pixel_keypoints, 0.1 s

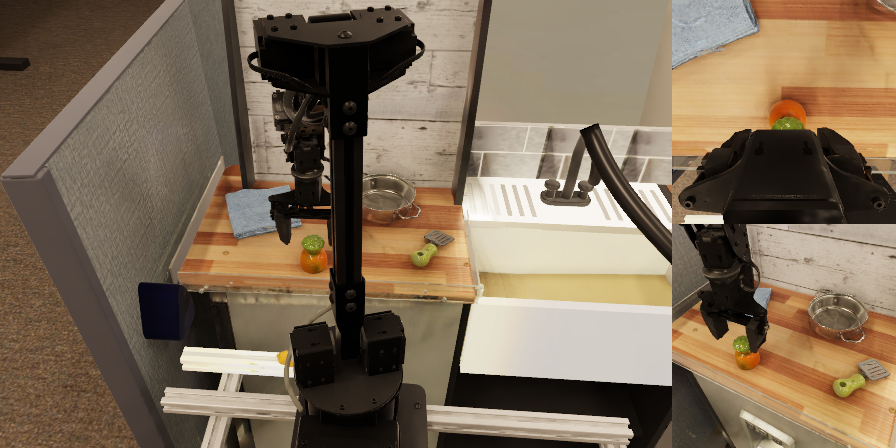R -34 11 735, 0 79 62, 100 4 -6, 50. Camera 523, -1 -78 -62

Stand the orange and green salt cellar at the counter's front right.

R474411521450526517503529516
